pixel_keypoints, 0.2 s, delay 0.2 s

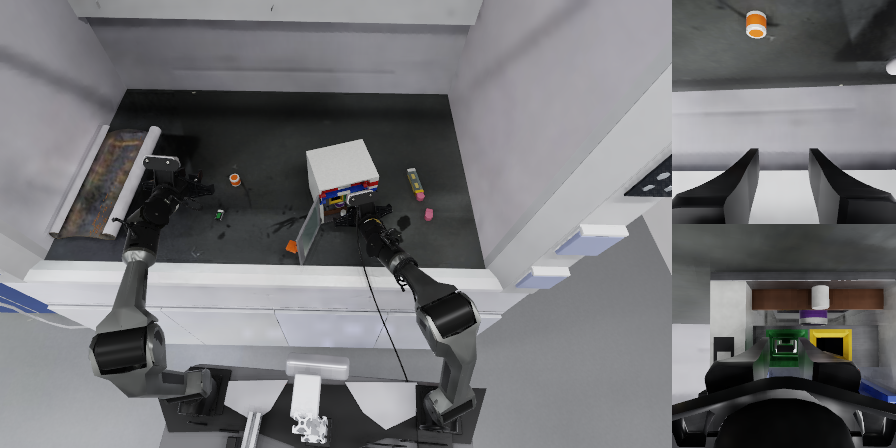R 54 -61 1049, -26 -52 81, -96 24 -15, 25. L -367 -126 922, 7 -55 83, -100 -9 2, 37. Camera 940, 1 -51 -86

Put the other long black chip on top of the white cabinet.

R537516479528479480516483481 L334473550334439540359439550
